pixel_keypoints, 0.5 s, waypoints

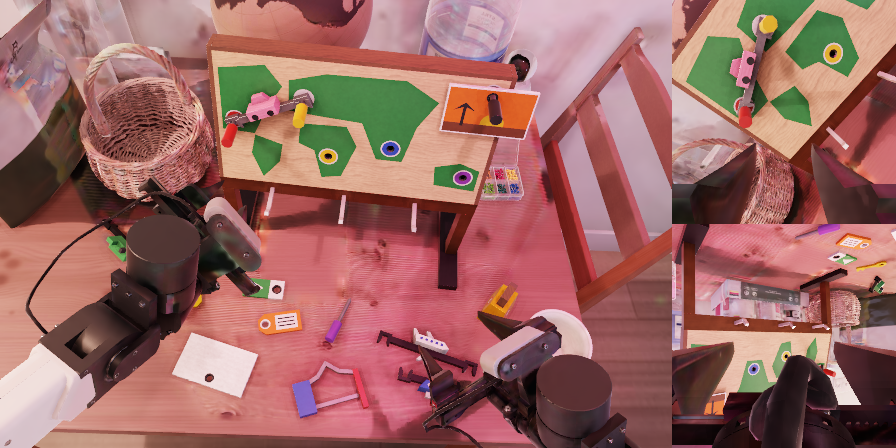R 142 135 677, -48 -41 78, -86 40 -32, 88. L -129 -28 676, 23 -60 77, 58 72 38, 39. Camera 849, 3 -52 -85

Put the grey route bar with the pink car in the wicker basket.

L384460553424389540402336525
